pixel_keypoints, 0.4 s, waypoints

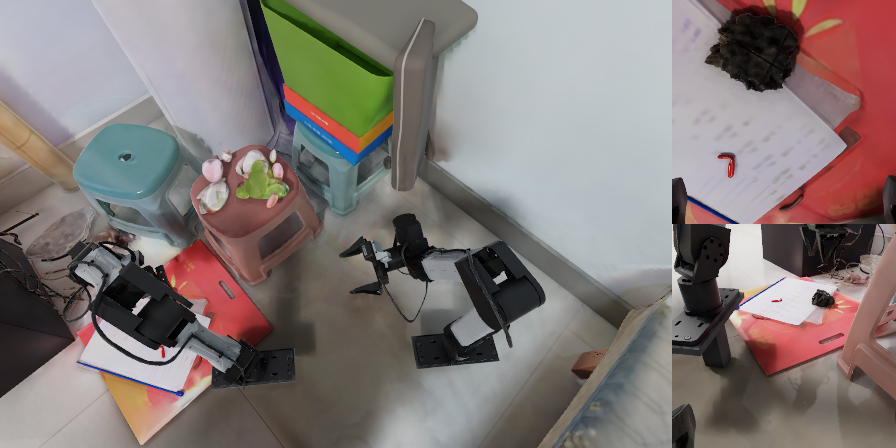R 35 124 909, -95 31 6, -26 -87 43, 97. L -493 189 944, 3 45 89, 88 -44 19, 95. Camera 1089, -2 -46 -89

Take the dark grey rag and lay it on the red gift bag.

R558551500520607498508540502 L290584494337588496292621493
